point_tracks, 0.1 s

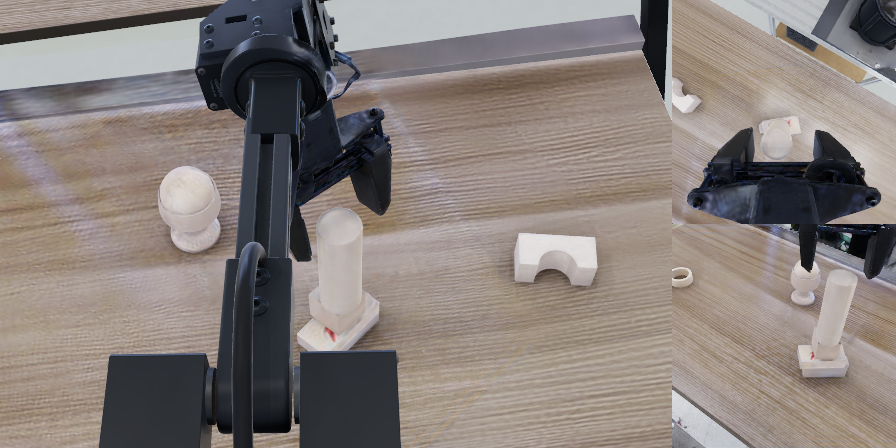R -2 -5 643, 18 72 67, -79 52 -34, 51. Camera 722, 0 -55 -84
0: (292.6, 58.3, 0.563)
1: (376.4, 187.1, 0.655)
2: (287.9, 244.9, 0.631)

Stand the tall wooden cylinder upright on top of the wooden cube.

0: (279.5, 46.8, 0.543)
1: (366.8, 179.0, 0.637)
2: (274.6, 239.0, 0.613)
